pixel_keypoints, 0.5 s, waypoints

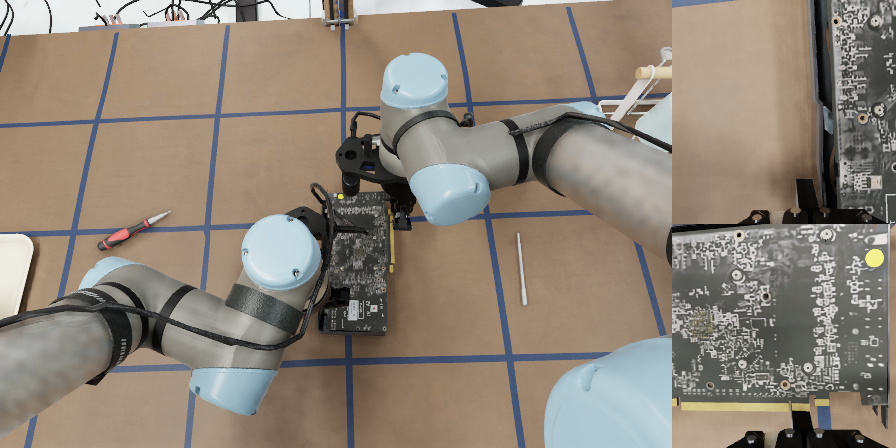R 106 -5 853, 4 52 85, 6 -86 51, 1. L -38 125 802, 6 31 95, 100 4 -7, 0. Camera 810, -5 -42 -91

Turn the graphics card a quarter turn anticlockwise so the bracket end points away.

R562426505559495506558484503 L473605493485624495474625494
